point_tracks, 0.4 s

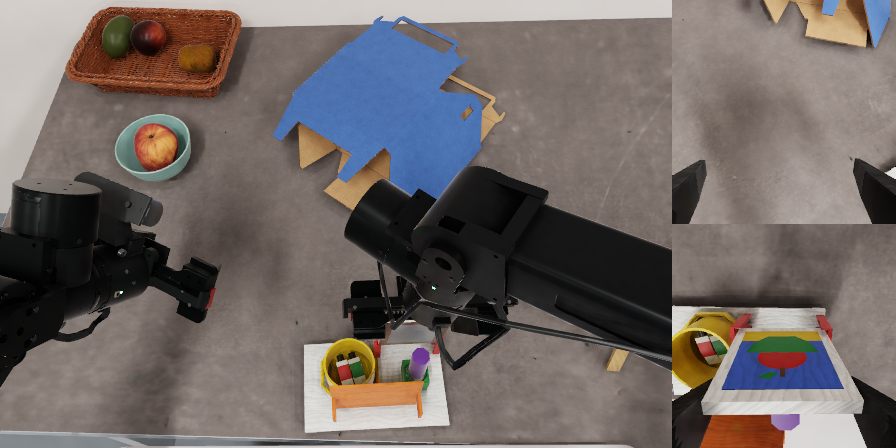R 92 114 582, -1 46 89, 100 -3 3, 76. L -175 36 589, 33 -12 94, 89 37 -27, 87. Camera 710, -5 -50 -87
0: (438.9, 288.8, 0.476)
1: (375.9, 328.1, 0.581)
2: (461.4, 324.8, 0.584)
10: (100.0, 278.7, 0.477)
11: (219.9, 274.2, 0.575)
12: (142.6, 237.7, 0.604)

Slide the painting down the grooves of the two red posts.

0: (425.7, 288.1, 0.496)
1: (377.7, 331.5, 0.600)
2: (451.4, 327.7, 0.599)
10: (99.9, 278.8, 0.477)
11: (220.0, 274.5, 0.575)
12: (142.5, 237.7, 0.604)
